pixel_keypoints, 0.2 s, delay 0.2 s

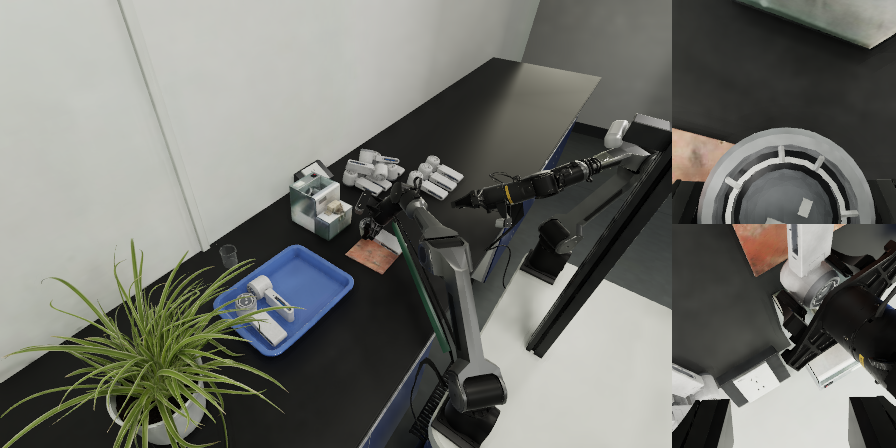R 349 -55 1054, -78 23 59, -59 7 -81, 34. L 108 14 1207, -39 43 81, 39 -73 57, 55. Camera 842, 0 -77 -64

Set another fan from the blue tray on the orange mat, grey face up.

R666453500625471503619471497 L552480512531495497526505515
